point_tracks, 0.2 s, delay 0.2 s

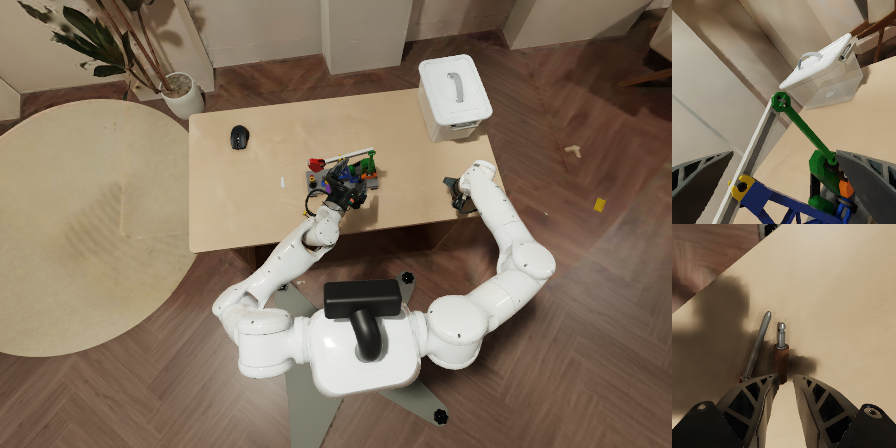R 446 -113 1356, 7 8 99, -89 -44 10, 20. L 59 -167 1191, 45 -76 47, 64 64 43, 85. Camera 1280, 0 -33 -94
0: (466.4, 187.6, 1.236)
1: (462.4, 195.6, 1.354)
2: (452.3, 190.9, 1.358)
10: (337.9, 199.5, 1.135)
11: (364.2, 183.3, 1.213)
12: (344.1, 160.7, 1.168)

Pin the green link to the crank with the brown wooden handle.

0: (464.4, 189.4, 1.262)
1: (460.8, 197.3, 1.379)
2: (451.0, 192.4, 1.384)
10: (337.8, 199.5, 1.135)
11: (364.2, 183.4, 1.213)
12: (344.0, 160.7, 1.168)
